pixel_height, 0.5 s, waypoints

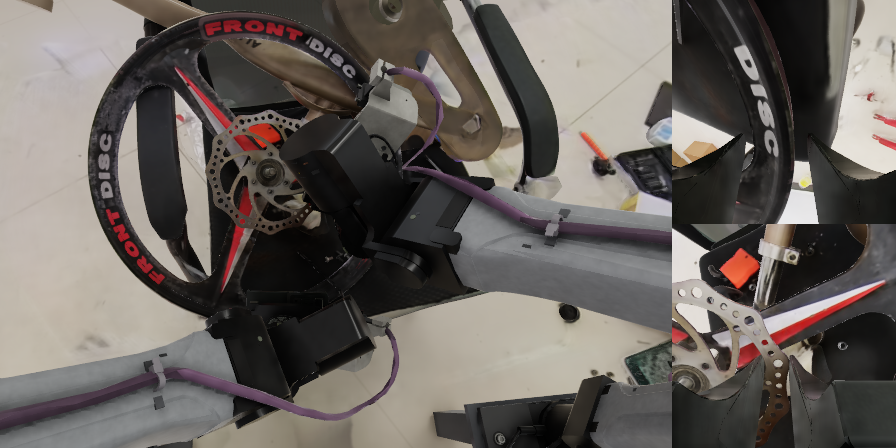R 6 440 282, -15 52 84, 92 38 -7, 19. L -70 555 120, 4 87 49, -1 49 -87, 47. Camera 1044, 4 90 42, 100 -5 0

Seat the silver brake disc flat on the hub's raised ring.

R324173604500500500481 L267312492501500500499
